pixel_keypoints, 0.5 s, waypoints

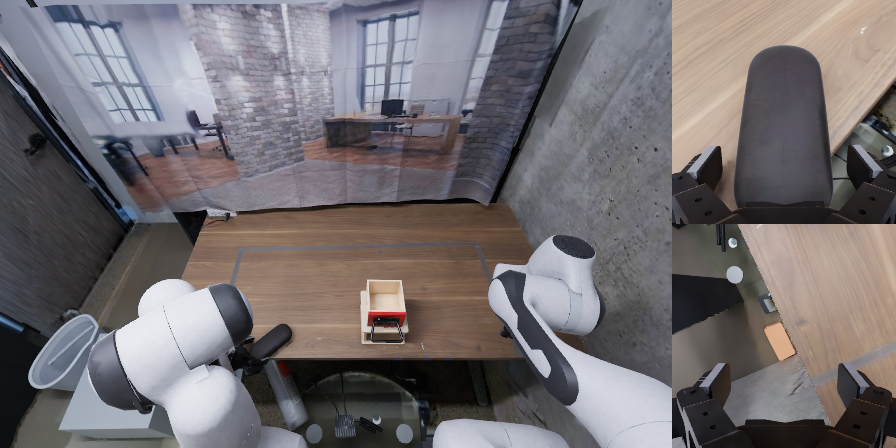R 455 257 825, 3 66 75, 43 -69 59, 73. L -259 423 1041, 55 9 83, 68 54 -50, 85. Camera 1089, -3 -66 -75

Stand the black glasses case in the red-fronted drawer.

R688611500 L396702517435707512417670517
